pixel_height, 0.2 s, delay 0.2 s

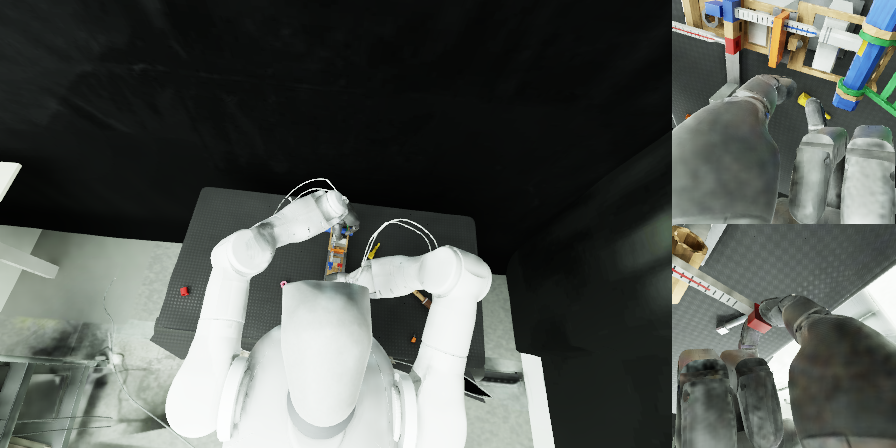R 20 1127 244, -2 100 1, 98 2 -18, 7, tips -38 -89 191, -35 -101 190, -21 -77 97, -3 -80 91, 17 -87 79. L 52 1071 460, -19 96 -20, 67 28 69, 17, tips -42 87 192, -40 110 192, -20 80 100, 0 82 92, 19 85 84. Camera 1242, 2 90 43, 100 -2 0

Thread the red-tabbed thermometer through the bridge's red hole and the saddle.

R335297114500500500493m500500500 L344236171500500500502t500500500i500500500r500500500l500500500
